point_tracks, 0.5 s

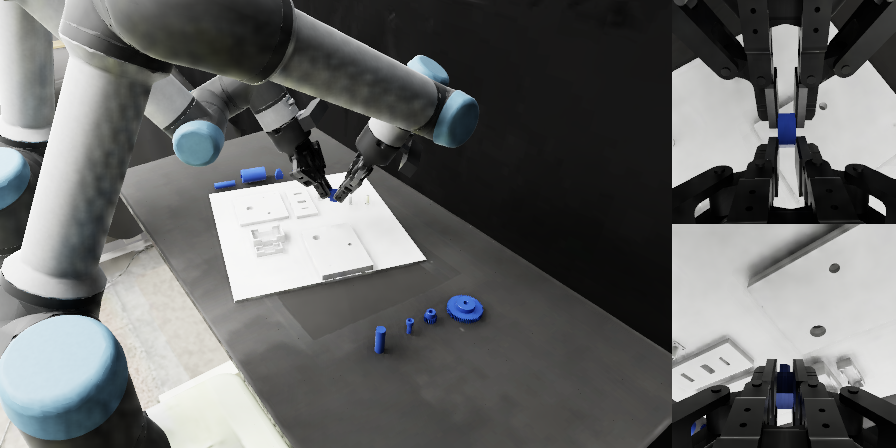R 15 -65 1035, -49 64 59, -23 55 -80, 11. L -26 -74 1041, 49 77 40, -24 56 -79, 11. Camera 660, 0 -82 -57
0: (375.4, 147.6, 0.964)
1: (345.0, 187.5, 1.047)
2: (341.5, 195.3, 1.023)
10: (292.0, 136.9, 0.992)
11: (321.2, 191.1, 1.029)
12: (325.1, 183.4, 1.053)

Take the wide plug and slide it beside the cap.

0: (374.9, 147.9, 0.964)
1: (345.3, 185.8, 1.053)
2: (340.1, 197.6, 1.016)
10: (292.1, 136.9, 0.992)
11: (321.8, 189.8, 1.033)
12: (324.4, 184.6, 1.049)
